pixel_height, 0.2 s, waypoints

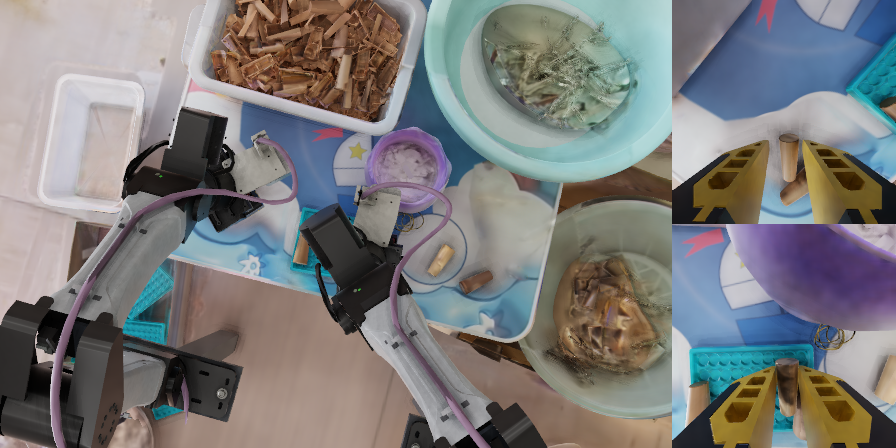R 46 935 64, 9 91 40, 98 -2 -20, 20. L -134 934 139, 29 94 17, 49 1 -87, 33. Camera 963, 0 100 9, 100 0 0

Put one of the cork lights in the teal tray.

R368238024501502501490 L244193016497498503501
